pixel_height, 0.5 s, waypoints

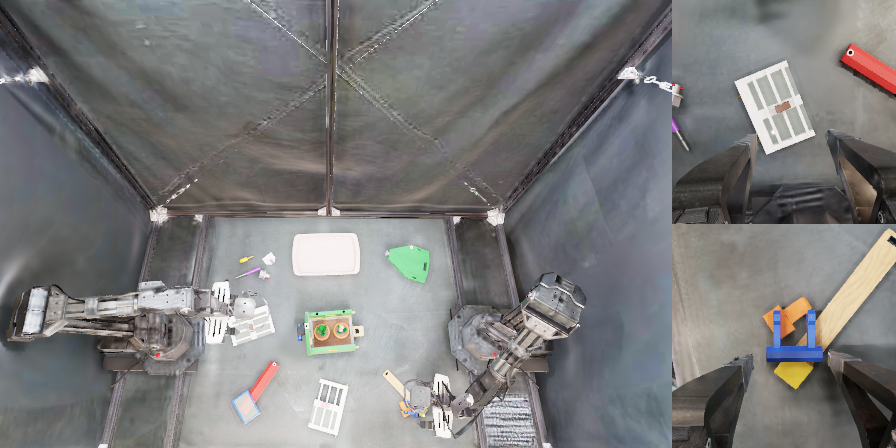R 264 1211 17, -45 89 -8, 14 16 98, 59. L -238 1077 232, 35 94 0, 0 0 -100, 55. Camera 1243, 2 90 44, 100 -3 0

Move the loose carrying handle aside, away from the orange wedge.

R417408027500501500501 L238320166500500500501
